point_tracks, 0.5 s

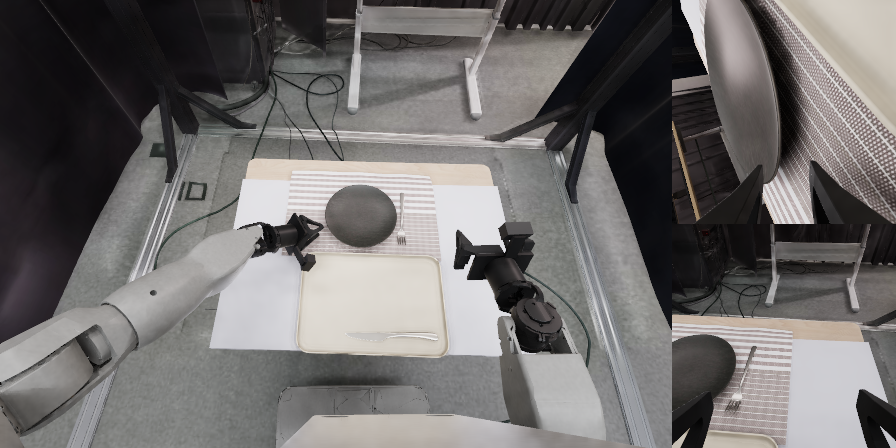R 295 22 673, -4 -66 75, 100 -3 2, 89. L -51 18 926, 72 -11 68, -48 62 62, 29. Base. Head 0 64. Camera 875, 0 -46 -89
0: (506.7, 281.2, 0.583)
1: (455.0, 235.5, 0.672)
2: (508.1, 233.8, 0.674)
10: (281.8, 236.3, 0.844)
11: (313.8, 235.5, 0.941)
12: (321.6, 224.9, 0.911)
base: (0.000, 0.000, 0.000)
head: (0.000, 1.117)

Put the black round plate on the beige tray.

0: (506.4, 281.2, 0.583)
1: (454.8, 235.4, 0.672)
2: (507.9, 234.0, 0.675)
10: (296.7, 232.7, 0.864)
11: (327.2, 231.6, 0.958)
12: (334.5, 222.2, 0.931)
